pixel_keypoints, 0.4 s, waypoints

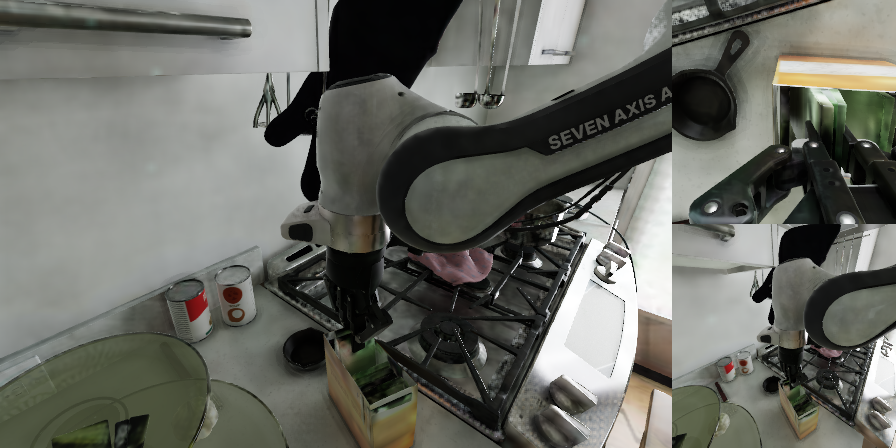R 26 167 476, 0 90 44, 52 38 -77, 16. Camera 503, -1 -90 -43

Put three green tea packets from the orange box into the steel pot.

R519430362512555375524573375
